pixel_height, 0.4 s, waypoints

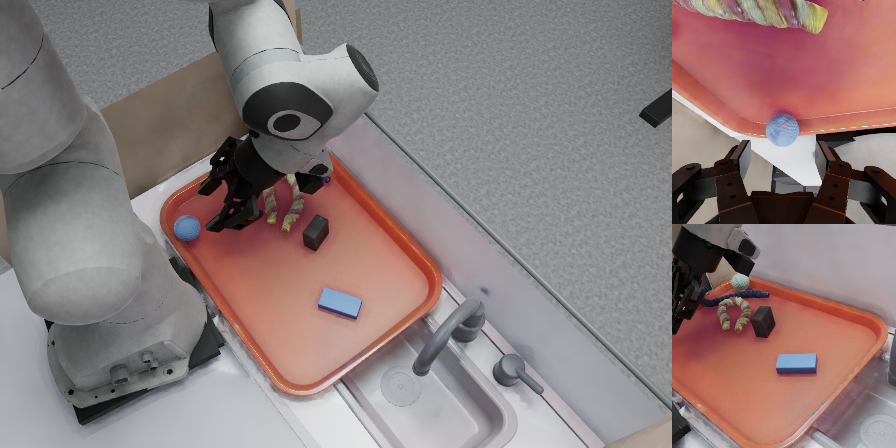R -189 769 474, -68 72 -16, 28 4 -96, 57. Camera 845, 0 87 50, 100 0 0

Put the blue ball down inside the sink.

R190225034501497502501
